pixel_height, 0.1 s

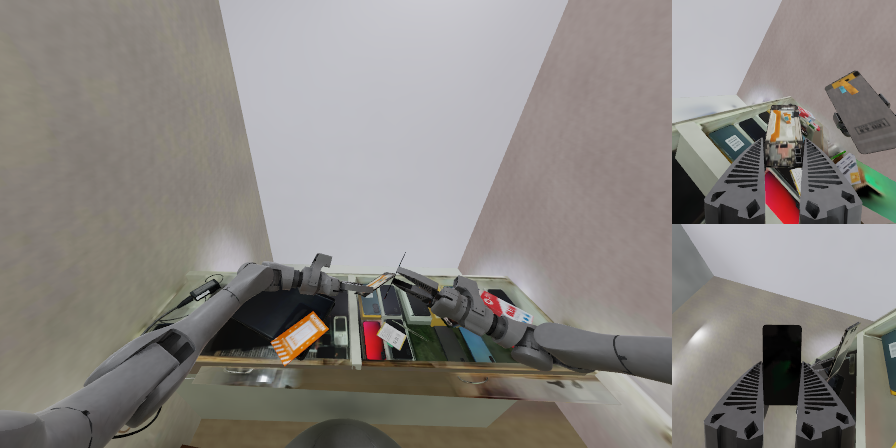R 195 441 437, -84 -15 52, 3 94 33, 65. L 103 558 500, 93 34 16, 34 -58 -74, 68. Base. Camera 662, 0 50 87, 100 0 0

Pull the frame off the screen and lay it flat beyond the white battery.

R399277221500500500491 L365288101503500503460 B500500500
